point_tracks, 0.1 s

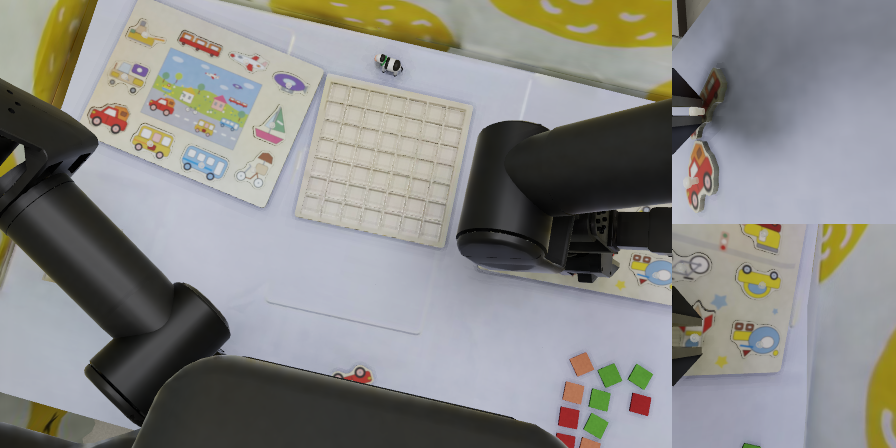R 350 40 745, 62 21 75, -13 98 -16, 16. L -12 259 765, 57 41 71, 45 -88 14, 7. Camera 821, 0 -16 -99
0: (577.8, 237.3, 0.655)
1: (607.0, 241.2, 0.748)
2: (605.4, 268.5, 0.743)
10: (267.0, 402.7, 0.680)
11: (331.2, 410.1, 0.767)
12: (322.1, 428.9, 0.763)

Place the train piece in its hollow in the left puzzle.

0: (577.5, 237.3, 0.655)
1: (606.7, 240.8, 0.749)
2: (605.1, 269.1, 0.743)
10: (265.6, 404.1, 0.671)
11: (329.5, 413.8, 0.758)
12: (322.7, 428.0, 0.755)
